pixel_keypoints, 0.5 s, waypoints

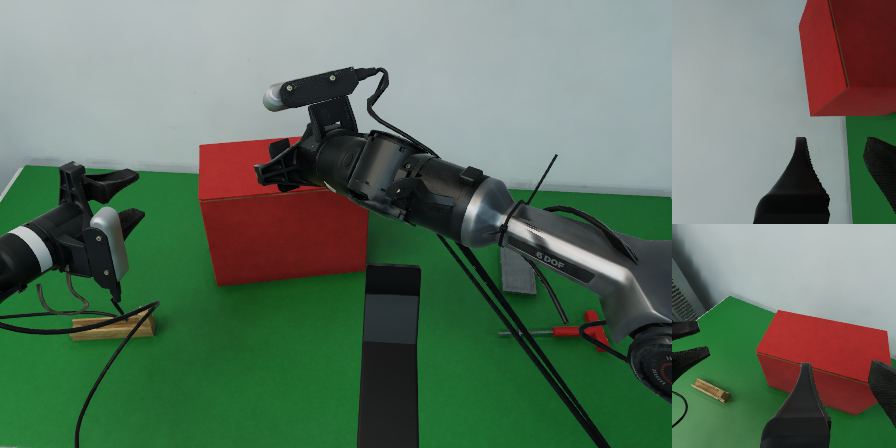R -41 -84 719, -40 -20 89, 89 -32 33, 49. L -254 -33 768, 52 -45 72, -6 83 56, 49. Camera 752, 0 -71 -70

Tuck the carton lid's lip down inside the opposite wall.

R508413501436410501494383502 L215532502301502503293426501
